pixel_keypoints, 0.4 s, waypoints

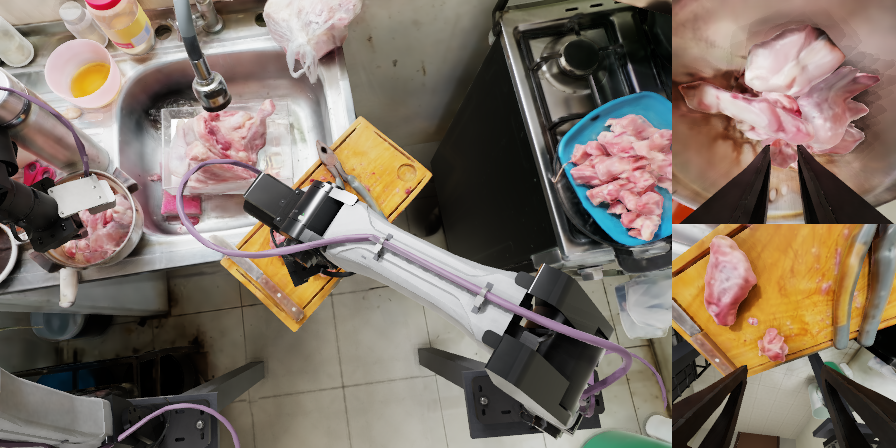R -14 49 692, 2 21 98, 91 -40 7, 75. L -439 5 730, 2 24 97, 54 82 -21, 25. Camera 769, -1 -22 -98

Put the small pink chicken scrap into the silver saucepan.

R485527502464564501514531501 L192476503247518504237490502
